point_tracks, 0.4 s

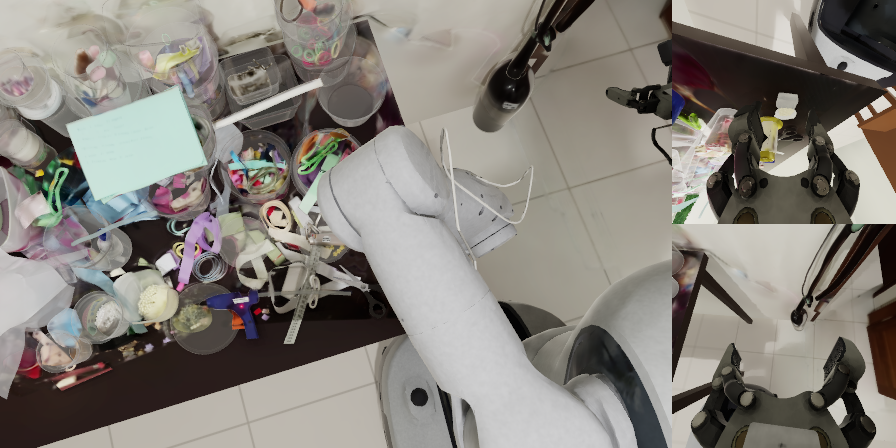R 553 -268 904, -29 -61 73, 93 -37 6, 121. L 189 68 1005, -14 30 94, 54 82 -18, 56. Camera 1029, 0 -21 -98
0: (690.6, 106.7, 0.816)
1: (602.6, 91.7, 0.900)
2: (670.6, 64.9, 0.909)
10: (449.9, 241.9, 0.892)
11: (439.4, 273.0, 0.998)
12: (418.0, 241.8, 1.012)

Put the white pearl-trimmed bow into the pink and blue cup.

10: (446.9, 244.7, 0.908)
11: (430.8, 266.7, 1.018)
12: (421.4, 253.1, 1.024)
